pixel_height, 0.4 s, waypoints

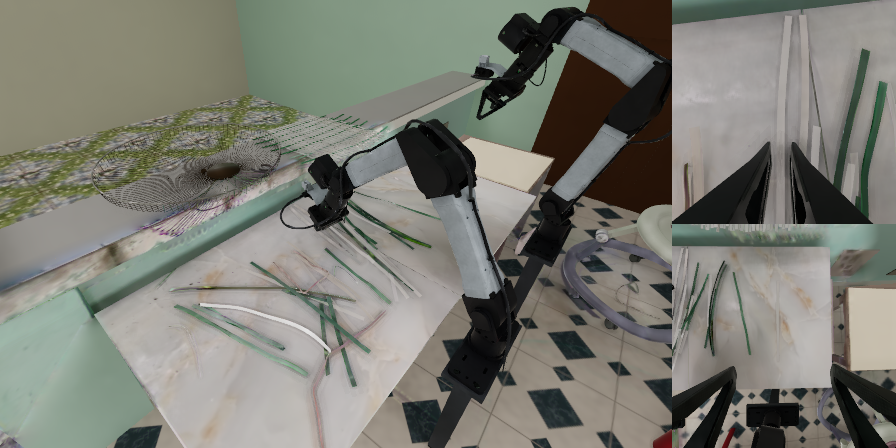R 430 305 932, -32 90 29, 66 -1 75, 98. L -44 587 760, -32 87 37, 76 0 65, 22. Camera 617, 0 61 79, 100 0 0

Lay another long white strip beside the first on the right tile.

R488110313 L319232004503499502501
